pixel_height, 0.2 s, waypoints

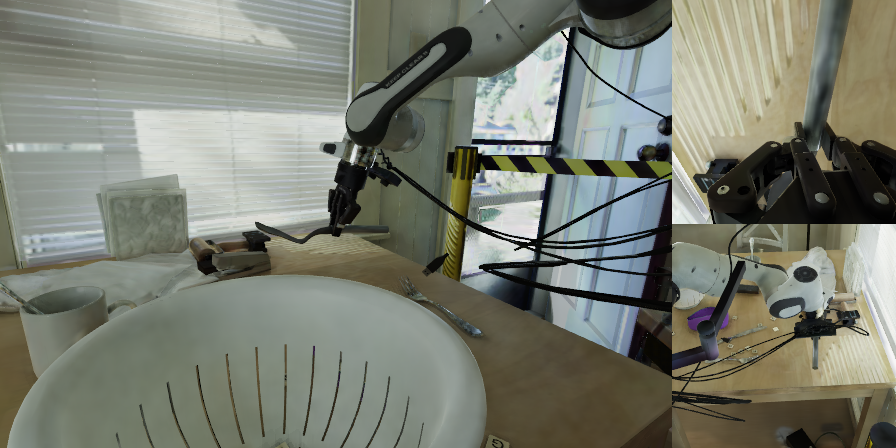R -1 215 849, -27 96 6, 39 17 -91, 22. Camera 293, 0 23 97, 100 -1 0

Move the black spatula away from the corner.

R345234079498497501478
